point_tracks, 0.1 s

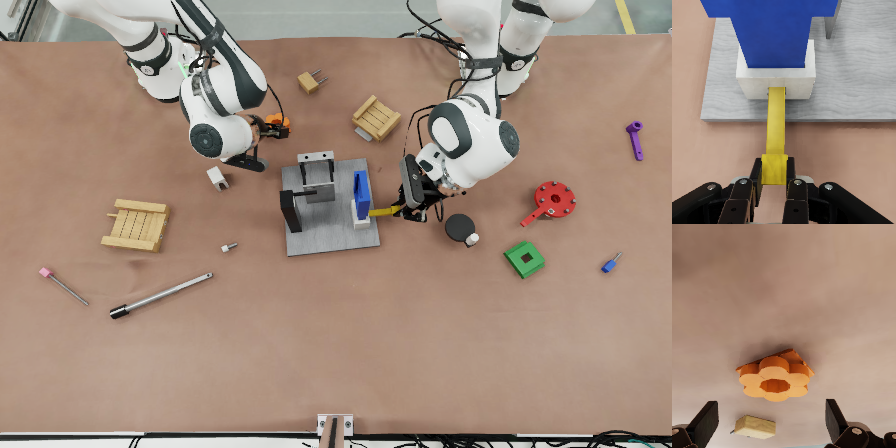R -194 -286 1038, 19 -33 93, -96 -24 11, 88. L 166 -39 956, -47 35 81, -11 -93 34, 23. Camera 932, -2 -34 -94
0: (252.8, 129.1, 0.927)
1: (287.1, 129.8, 1.032)
2: (252.1, 122.0, 1.044)
10: (428.1, 190.5, 0.859)
11: (396.3, 202.3, 0.963)
12: (399.0, 216.9, 0.948)

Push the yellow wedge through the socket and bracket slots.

0: (252.8, 129.1, 0.927)
1: (287.2, 129.8, 1.032)
2: (252.0, 121.9, 1.044)
10: (425.5, 190.4, 0.859)
11: (394.9, 206.2, 0.959)
12: (396.1, 213.1, 0.953)
